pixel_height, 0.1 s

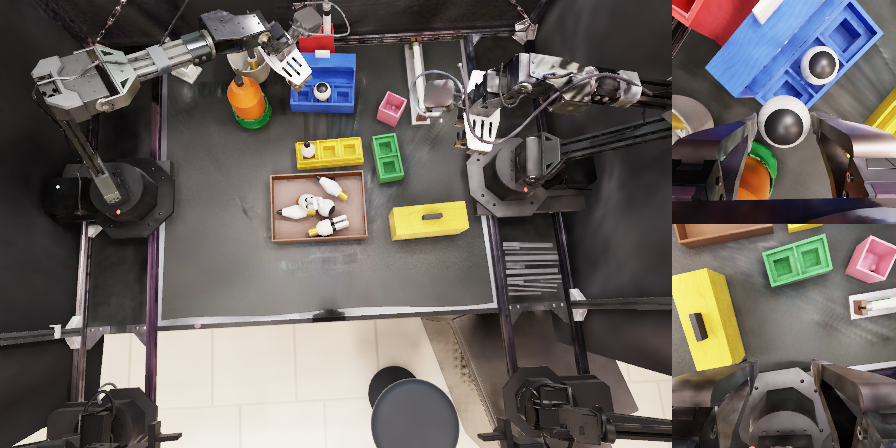R 245 766 331, -15 99 0, 11 1 99, 40. L -101 887 533, 17 98 14, 67 -1 -74, 42. Camera 1020, 0 98 19, 100 0 0

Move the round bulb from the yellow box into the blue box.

R457134253501500499501 L297074130501498504458
